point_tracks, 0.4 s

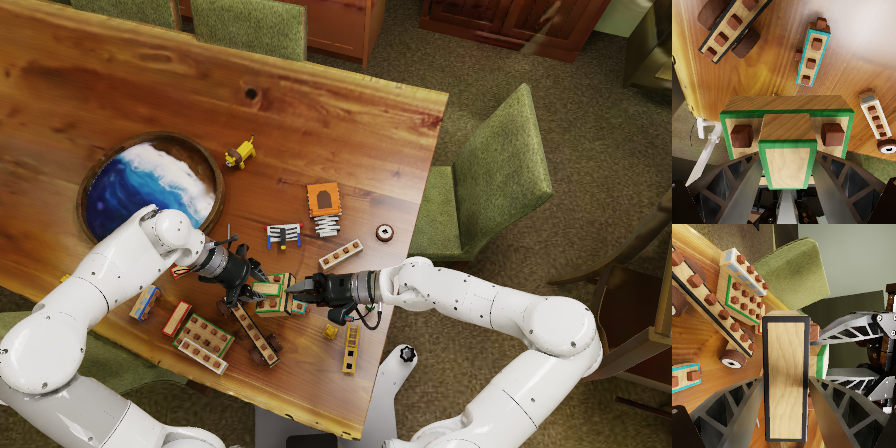R -102 164 1111, -94 12 32, -33 -52 -78, 31. L -163 151 1100, 56 47 68, 7 -85 52, 31. Camera 1285, -1 -41 -91
0: (340.6, 290.3, 1.072)
1: (296.6, 298.6, 1.130)
2: (287.7, 289.8, 1.091)
10: (228.6, 268.1, 1.018)
11: (267.4, 279.1, 1.113)
12: (264.0, 299.4, 1.086)

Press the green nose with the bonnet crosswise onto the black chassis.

0: (342.3, 289.7, 1.072)
1: (297.1, 297.2, 1.124)
2: (290.5, 290.5, 1.094)
10: (228.1, 268.1, 1.018)
11: (267.0, 281.5, 1.109)
12: (264.4, 296.7, 1.089)
